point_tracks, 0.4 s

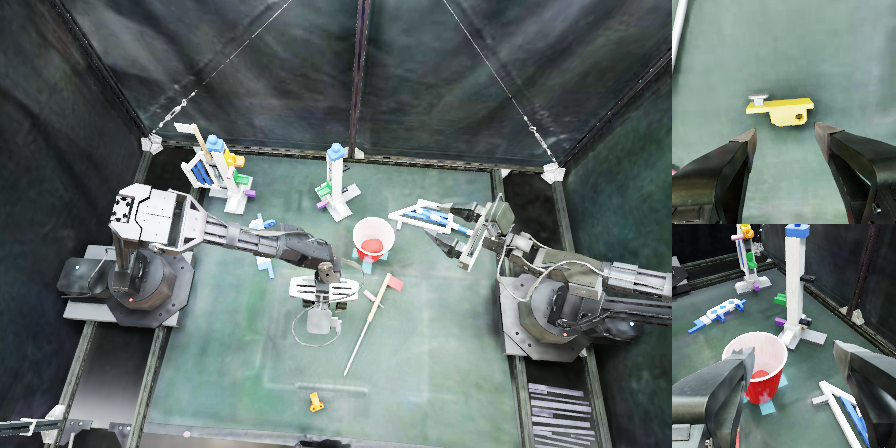R 212 -10 839, -84 -38 39, 52 -77 36, 60. L -24 206 947, -1 64 77, -100 -5 2, 45. Camera 984, 1 -42 -91
0: (490.4, 241.7, 0.792)
1: (426.7, 233.8, 0.824)
2: (442.8, 205.0, 0.853)
10: (325.7, 283.2, 0.855)
11: (312.7, 308.4, 0.948)
12: (339.3, 309.8, 0.947)

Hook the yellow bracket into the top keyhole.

0: (490.5, 241.6, 0.792)
1: (426.6, 233.8, 0.824)
2: (442.9, 204.8, 0.853)
10: (325.0, 288.8, 0.874)
11: (311.6, 312.8, 0.967)
12: (338.1, 314.4, 0.966)
